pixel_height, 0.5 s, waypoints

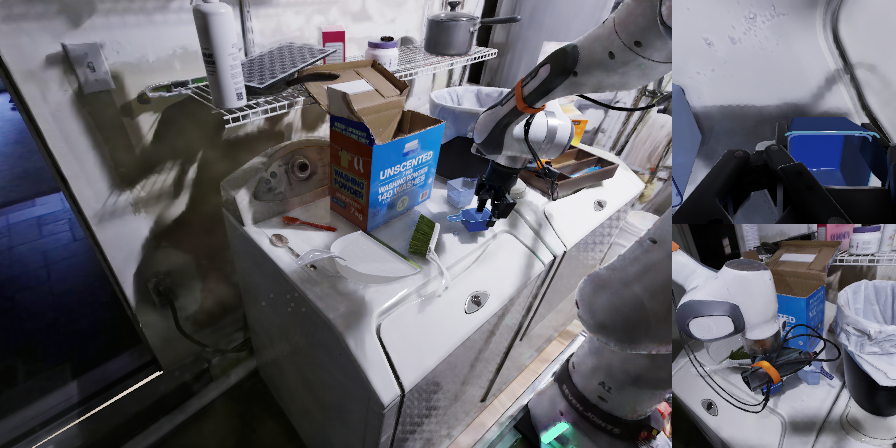R 409 531 765, -6 100 1, 17 2 -98, 57. Camera 567, 0 59 81, 100 -1 0

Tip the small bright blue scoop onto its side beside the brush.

R488219033498498501460
